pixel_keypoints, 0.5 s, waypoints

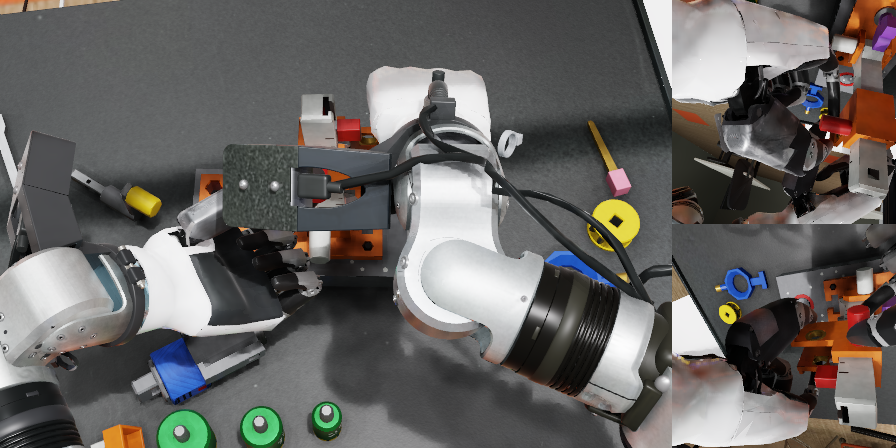R 32 -43 717, -14 37 92, 2 -92 38, 42, tips 11 77 184, 0 133 184, -11 82 116, -28 85 117, -46 87 119. L -13 -30 672, 79 -59 17, -6 -35 -94, 24, tips 6 -84 183, -4 -125 180, -16 -83 118, -33 -83 117, -51 -87 118. Camera 769, 0 -39 -92

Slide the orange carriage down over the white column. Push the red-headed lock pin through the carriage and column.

R577292499542476498542353501i500500500 L287597506429436529429482530t500499500i500500500
